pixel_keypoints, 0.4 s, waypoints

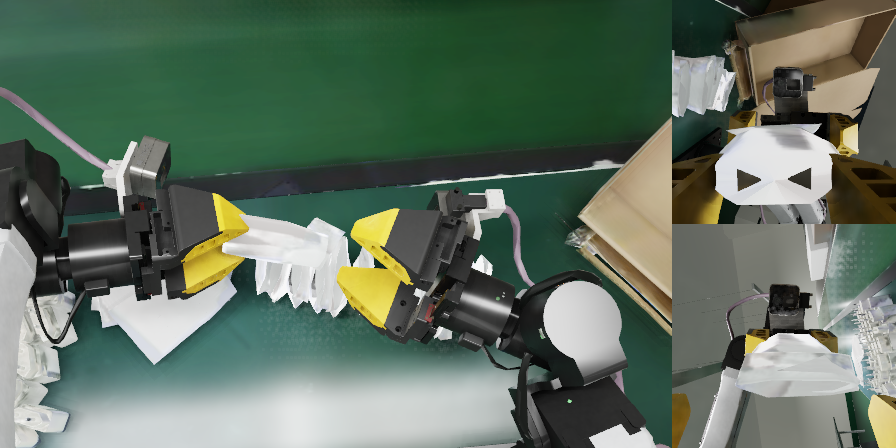R 20 28 594, -92 -38 5, -13 45 89, 91. L -90 12 599, 95 -12 27, 19 -47 -86, 48. Camera 804, 0 -30 -95

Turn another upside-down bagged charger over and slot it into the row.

R614622508499490510480579511 L251551494396491493395542486
